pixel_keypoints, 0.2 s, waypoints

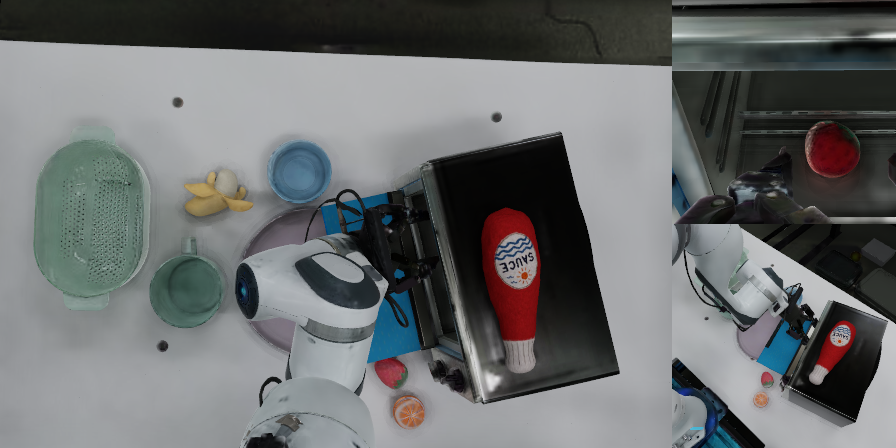R 168 22 958, 72 -13 68, 21 98 -4, 61. Camera 1044, 4 -5 -100

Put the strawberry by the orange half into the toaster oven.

R537580448569514465589590461
